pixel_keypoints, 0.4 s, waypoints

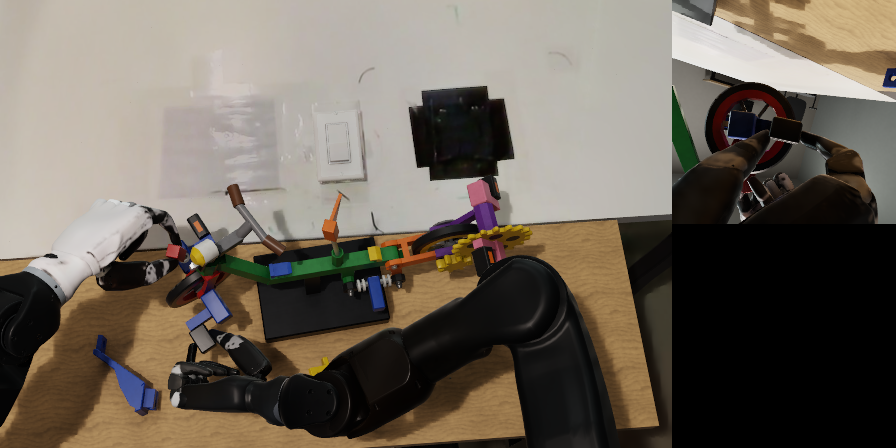R -161 142 1018, -43 -63 65, -80 60 6, 21, tips 15 89 169, 14 129 188, 6 91 124, -8 97 116, -31 110 118. L -187 34 980, 65 27 70, 17 -96 22, 14, tips -11 101 162, -12 141 168, -3 110 116, 11 112 111, 35 114 109. Camera 1118, 0 -35 -94

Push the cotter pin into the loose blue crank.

R403788500376666500363680499t500499500i500500500 L256503511344532509341556512t500500500i500500500
